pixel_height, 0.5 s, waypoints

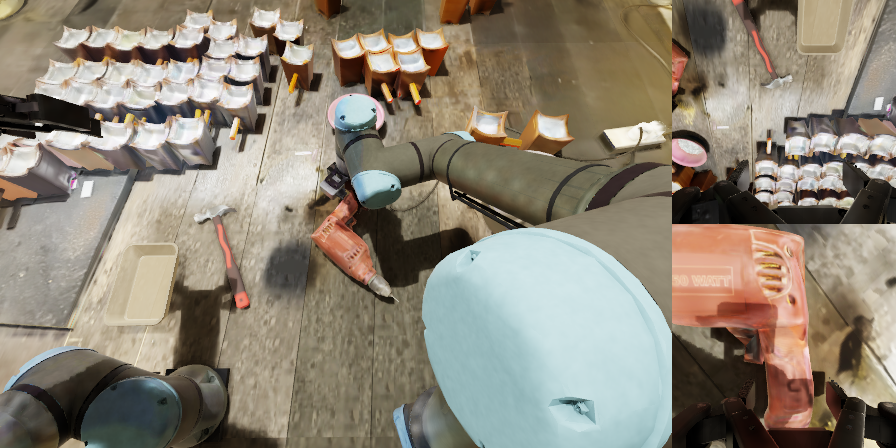R 35 709 397, 0 100 0, -74 0 67, 70. L -377 325 295, 1 87 50, -100 2 -2, 88. Camera 759, 0 91 42, 100 0 0

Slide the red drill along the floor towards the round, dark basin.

R349206025500499500496
